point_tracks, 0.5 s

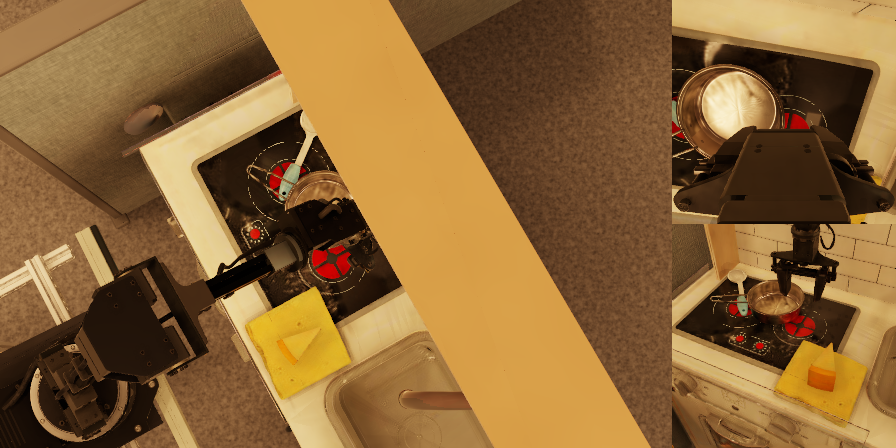R 10 20 1246, -3 15 99, 62 78 -10, 46. Camera 1296, 0 -14 -99
0: (347.8, 225.5, 1.128)
1: (327.5, 219.4, 1.250)
2: (360.9, 261.5, 1.243)

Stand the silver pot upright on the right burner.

0: (347.4, 221.3, 1.126)
1: (327.9, 215.6, 1.249)
2: (361.6, 257.6, 1.241)
